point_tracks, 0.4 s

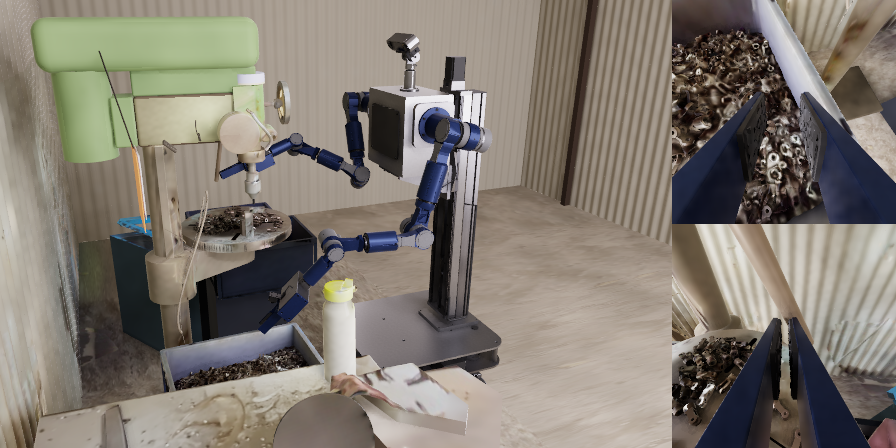R -403 -179 2125, -83 45 -32, -48 -30 83, 5. L -206 294 1709, -67 70 24, -2 -34 94, 24. Base. Camera 702, 0 -94 -34
0: (253.3, 160.3, 2.164)
1: (225.1, 175.0, 2.115)
2: (222.9, 173.5, 2.135)
10: (291.8, 297.7, 1.681)
11: (265.4, 321.9, 1.730)
12: (264.0, 329.6, 1.688)
base: (0.000, 0.000, 0.000)

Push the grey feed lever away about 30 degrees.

0: (247.6, 160.1, 2.157)
1: (219.3, 174.8, 2.108)
2: (217.1, 173.3, 2.128)
10: (294.2, 290.6, 1.682)
11: (267.7, 315.1, 1.731)
12: (266.4, 322.5, 1.690)
